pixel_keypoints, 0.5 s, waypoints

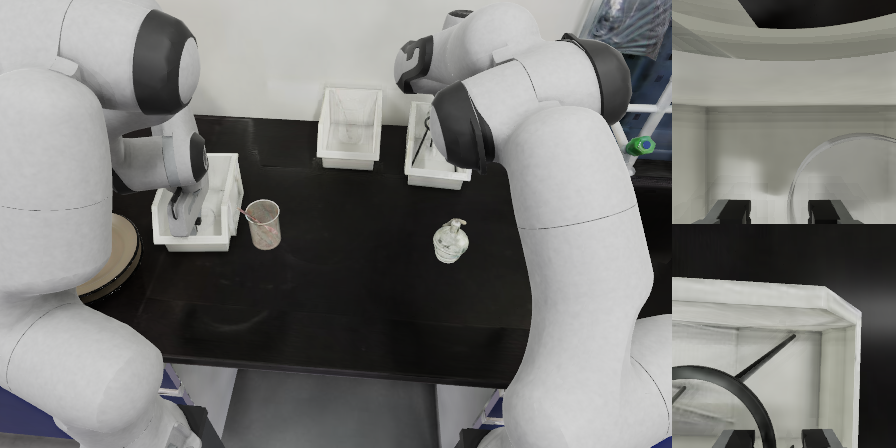R 256 -221 1108, 0 68 73, -10 73 -68, 23. L -321 3 1043, -1 81 58, -1 -58 81, 27. Camera 811, 1 -67 -75

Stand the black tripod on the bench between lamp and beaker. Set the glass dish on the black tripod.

R614300505604362499605369513 L351436508362499498360507520
